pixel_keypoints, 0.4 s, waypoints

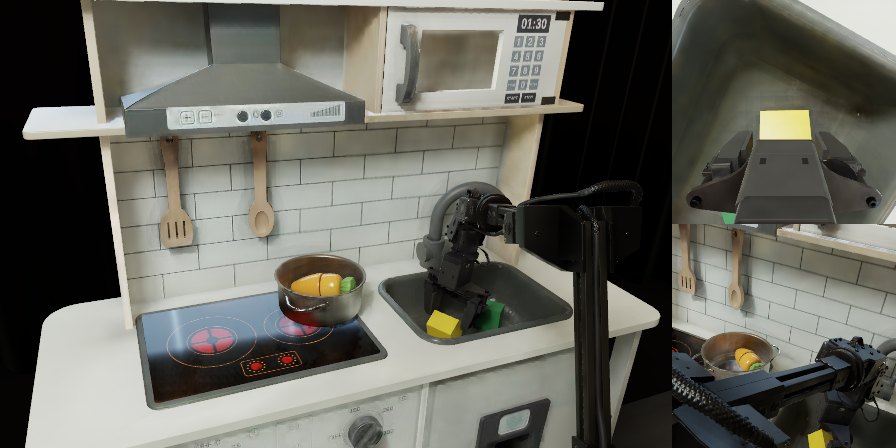R 165 128 813, -15 94 31, -74 -32 59, 49. Camera 466, 3 -92 -39

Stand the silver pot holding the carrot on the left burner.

R626445446630585447584554453
